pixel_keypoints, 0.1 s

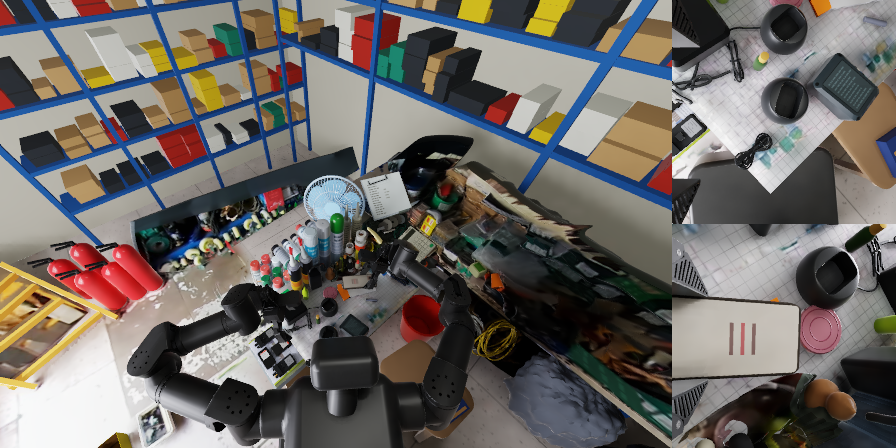R 135 275 1329, -38 67 64, -9 -72 69, 73. L -168 389 1063, 30 62 73, -1 76 -65, 106. Camera 1255, 0 -66 -75

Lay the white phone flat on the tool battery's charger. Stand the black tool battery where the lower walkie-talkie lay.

R540564500528592511527578490 L436633490450673495452629488
